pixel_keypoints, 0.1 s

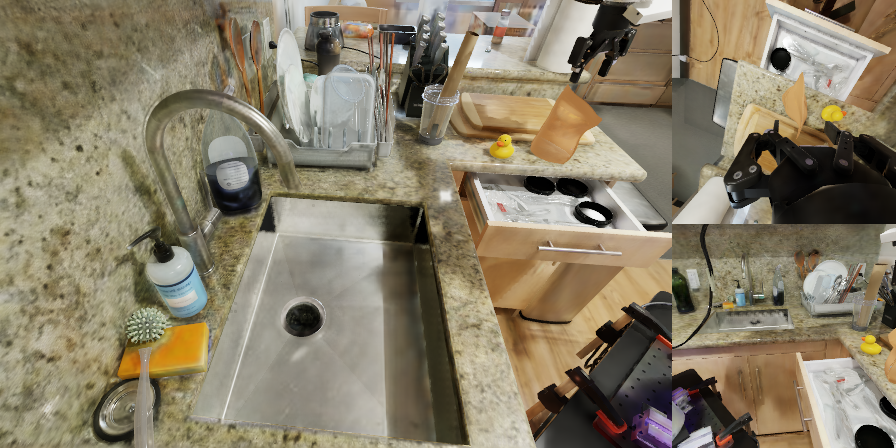R 639 -370 825, 9 71 70, -96 25 -13, 80. Camera 680, 2 -73 -68

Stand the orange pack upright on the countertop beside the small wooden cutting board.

R773203501766278500734288501
